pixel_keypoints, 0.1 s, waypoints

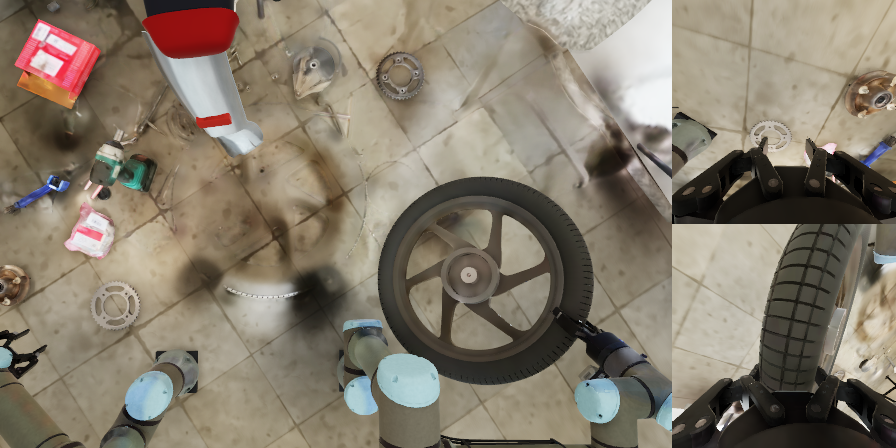R 593 233 1031, -14 -39 91, -89 -36 -29, 84. L -875 337 1165, 26 -26 93, -72 -69 0, 64. Camera 1374, 2 -3 -100

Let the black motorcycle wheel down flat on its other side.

R765681509741642505719628511 L158710500190657500212690500
